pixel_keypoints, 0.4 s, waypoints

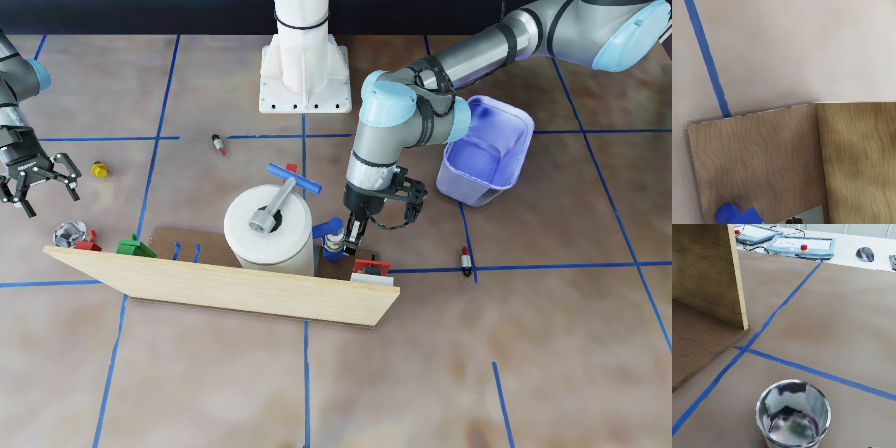R -615 -33 803, 34 90 27, -89 40 -22, 88. L 30 49 729, -16 75 64, -24 60 -76, 0. Camera 817, 4 -42 -91

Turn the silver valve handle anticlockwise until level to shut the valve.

R191400500248463501194493499 L527470505515544508516537502
